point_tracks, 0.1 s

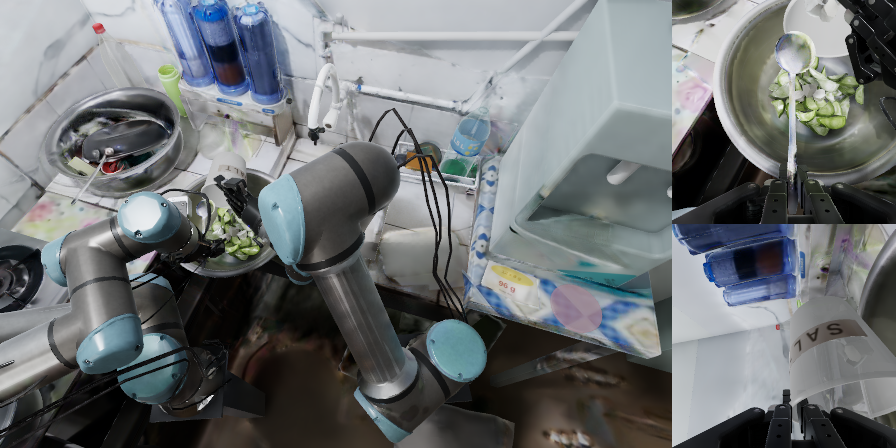R -284 -103 880, -75 -60 28, -15 57 81, 9. L -307 77 824, -8 29 95, 99 -12 12, 12. Camera 930, 1 -51 -86
0: (253.9, 210.8, 0.846)
1: (219.9, 178.1, 0.868)
2: (221.2, 186.0, 0.891)
10: (186.6, 245.0, 0.709)
11: (210.2, 256.4, 0.826)
12: (195.8, 258.1, 0.822)

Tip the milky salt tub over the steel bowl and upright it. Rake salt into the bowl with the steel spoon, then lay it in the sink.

0: (253.9, 210.8, 0.846)
1: (220.1, 179.4, 0.871)
2: (221.0, 184.8, 0.887)
10: (186.6, 245.1, 0.710)
11: (207.5, 256.7, 0.825)
12: (198.6, 257.8, 0.823)
